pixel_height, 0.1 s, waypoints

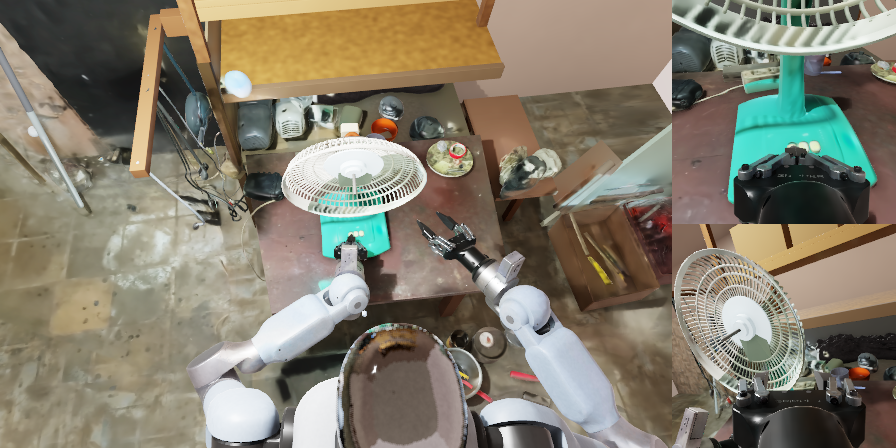R 213 953 548, -57 14 81, 81 25 53, 62. L 32 1201 634, 4 55 83, 100 -1 -5, 0. Camera 1258, -1 87 49, 100 1 0

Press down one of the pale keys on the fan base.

R429219306500500500499 L351237052500500501500
